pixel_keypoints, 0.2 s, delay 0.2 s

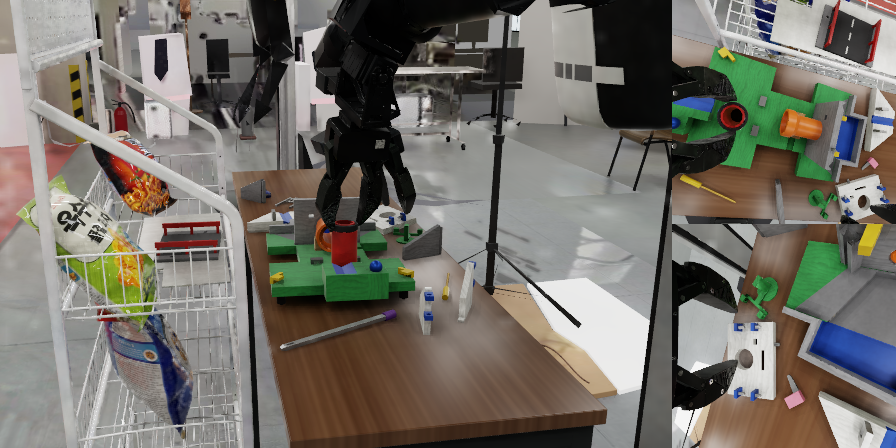R 120 -31 1426, 27 86 43, -51 -25 83, 67. L 14 -2 1107, -12 84 52, 93 -9 36, 41. Camera 438, 0 -96 -29

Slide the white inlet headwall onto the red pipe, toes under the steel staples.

R547404503574494501548477505 L520394500521496497497500503
